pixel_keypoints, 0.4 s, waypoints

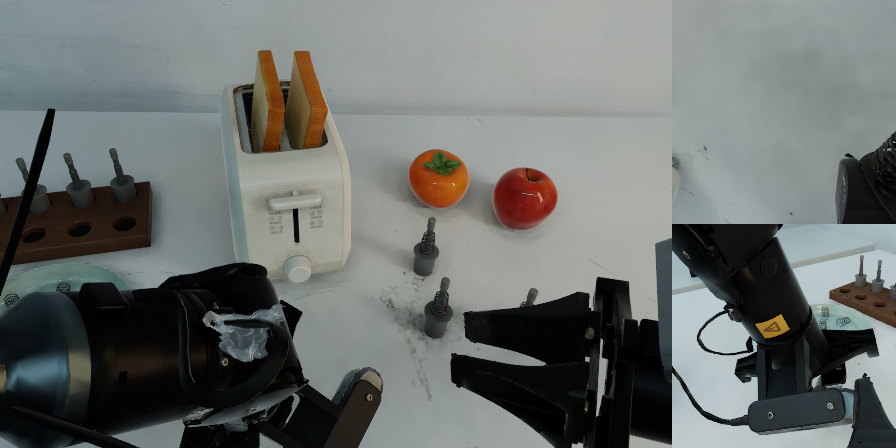R 88 76 341, -91 -12 39, 38 -58 72, 29. L -79 152 471, -14 42 90, -49 76 -43, 26. Camera 507, 2 -73 -68

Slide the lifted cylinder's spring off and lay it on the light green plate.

R812713563591722524605625535 L372714476407768499414731474
